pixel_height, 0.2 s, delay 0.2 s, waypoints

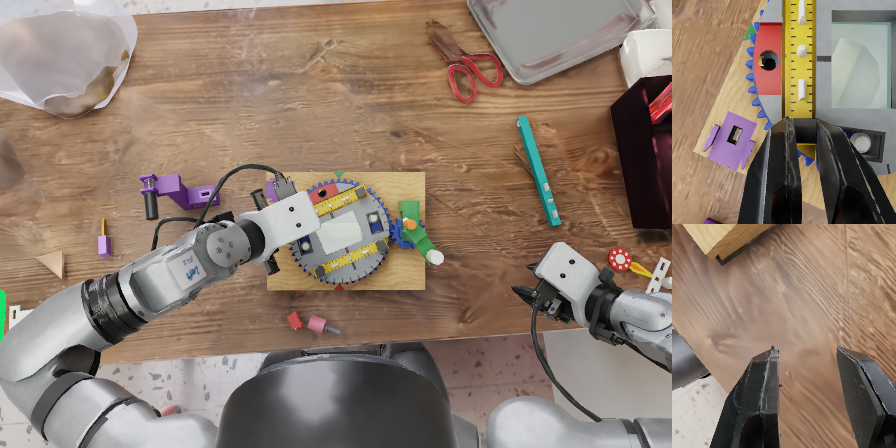R 260 643 83, -47 80 38, 60 -3 80, 31. L -52 628 163, 51 75 43, 41 23 -88, 12. Camera 737, 0 97 24, 100 0 0

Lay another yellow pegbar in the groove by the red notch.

R526280093500499501501 L296221108500499501488
